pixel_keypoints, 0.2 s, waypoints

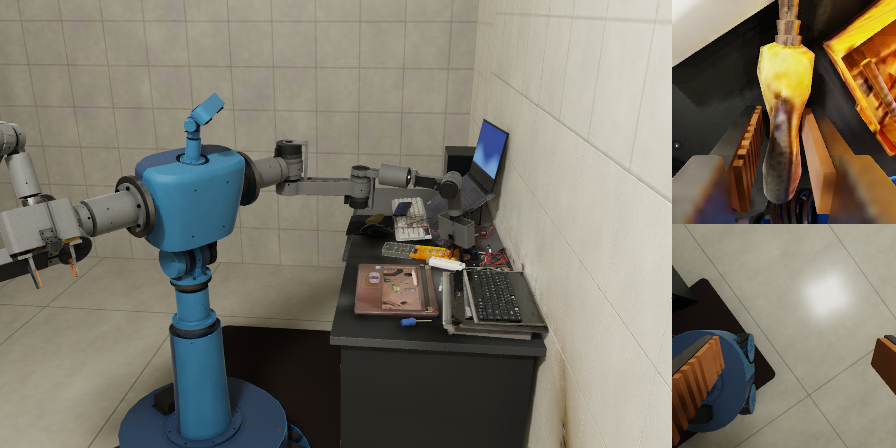R -568 107 1204, 28 96 8, -67 25 -70, 68. L 425 116 2054, 15 89 42, -54 -29 79, 18. Base. Head 36 52. Camera 834, 0 -94 -34

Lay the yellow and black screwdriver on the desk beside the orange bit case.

R205494500 L619500498619544496624547500 B500500500 E499500
